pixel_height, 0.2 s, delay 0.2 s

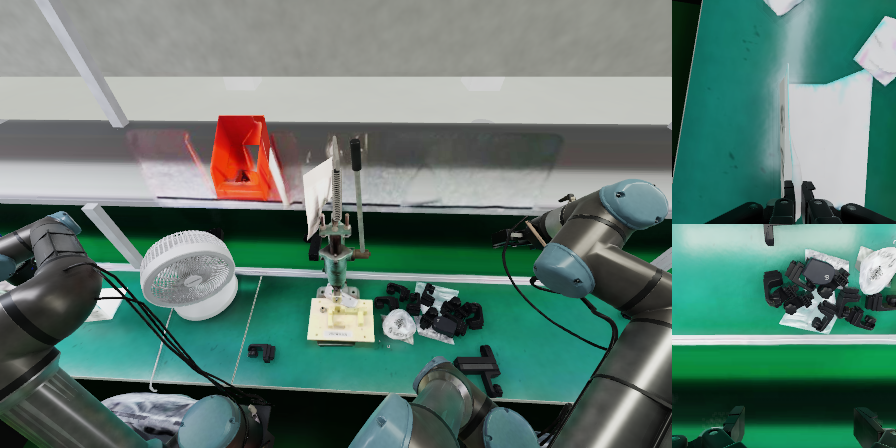R 438 538 455, 1 87 49, -100 -1 5, 88. L -939 795 474, 0 100 0, -10 0 100, 9. Camera 963, -1 71 71, 100 2 0

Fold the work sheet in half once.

L064288159500500500492
